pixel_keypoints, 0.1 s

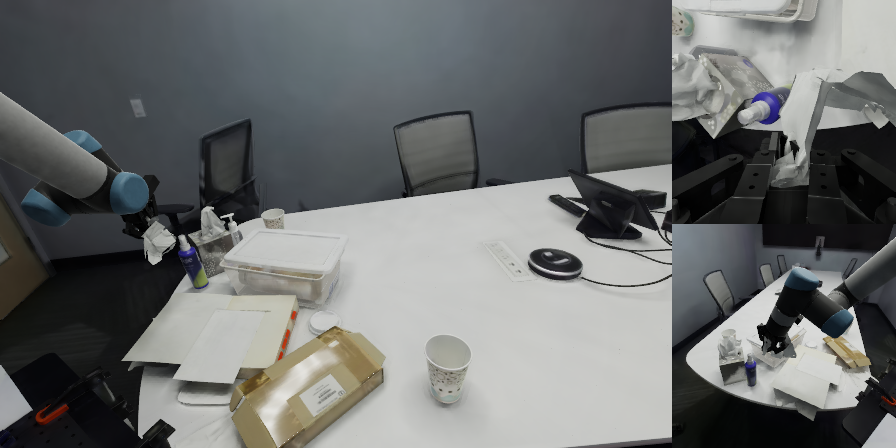R -486 15 919, 17 61 78, -11 79 -60, 5. Camera 640, -10 -89 -45

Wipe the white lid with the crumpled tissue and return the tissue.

R292463499322504496319511502
